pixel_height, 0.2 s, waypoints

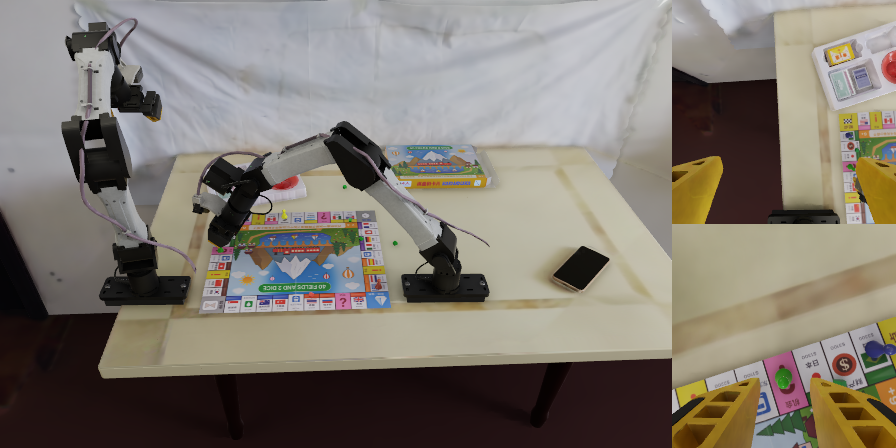R -295 872 1070, -50 86 14, 26 0 96, 34. L -485 594 1180, 1 87 48, 100 0 -1, 94. Camera 923, 0 61 79, 100 0 0

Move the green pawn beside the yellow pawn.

R219241035499500498501 L132117329500500500500
